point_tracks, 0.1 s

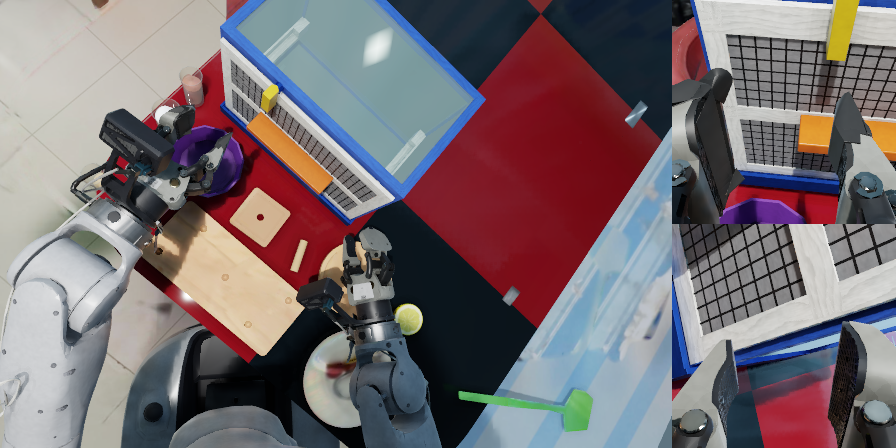R 40 21 716, -17 -95 25, 68 -30 -66, 45. L -166 -126 554, 54 -78 31, 80 59 9, 42. Camera 846, 22 -10 -97
0: (373.5, 307.2, 0.685)
1: (346.2, 241.5, 0.737)
2: (373.9, 230.7, 0.694)
10: (147.1, 197.9, 0.517)
11: (228.9, 142.4, 0.557)
12: (189.4, 113.4, 0.551)

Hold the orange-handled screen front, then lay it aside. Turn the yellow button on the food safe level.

0: (340.2, 298.9, 0.682)
1: (318.4, 230.7, 0.728)
2: (337.4, 222.3, 0.675)
10: (171.4, 189.2, 0.520)
11: (255.6, 138.0, 0.551)
12: (219.4, 106.1, 0.545)
